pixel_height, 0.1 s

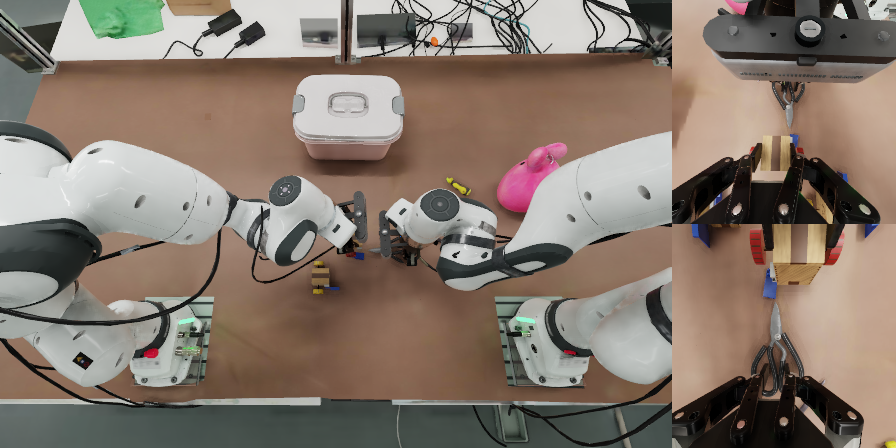R 193 899 226, 0 100 0, -1 0 100, 25. L 39 847 246, 42 91 0, 1 0 -100, 43. Camera 932, -1 95 32, 100 1 0

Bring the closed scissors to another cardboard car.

R404249033500500500475 L354236085500500499461
